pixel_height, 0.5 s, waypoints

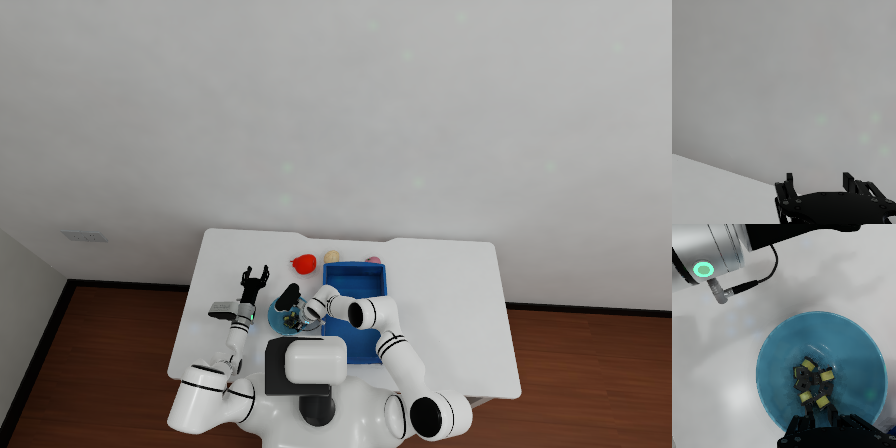R -113 1349 450, -25 96 15, 54 1 84, 21. L -264 1263 610, 15 6 99, 92 -36 -12, 62. Camera 1417, 1 84 54, 100 -1 0

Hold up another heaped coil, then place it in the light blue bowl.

R309316115500507500506
